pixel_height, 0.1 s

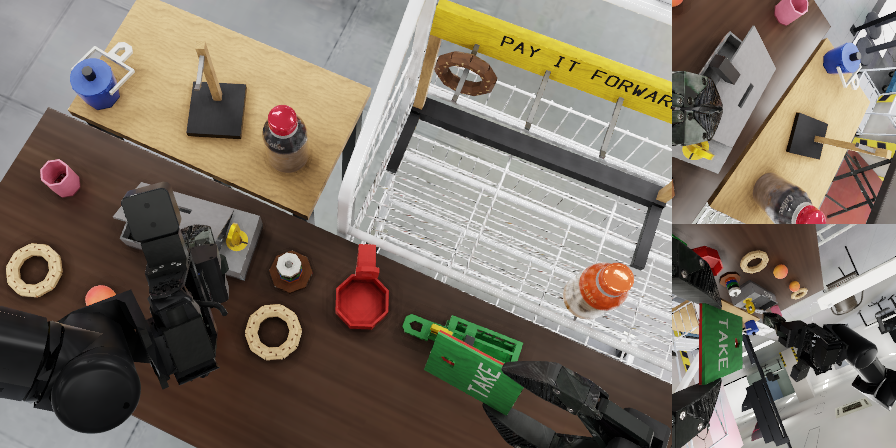R 156 744 59, -86 13 49, 10 -91 41, 72. L -183 895 262, -15 77 62, 97 0 24, 0. Camera 985, 0 96 29, 100 0 0

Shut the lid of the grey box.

R492384240500500500486 L193249063502501501500
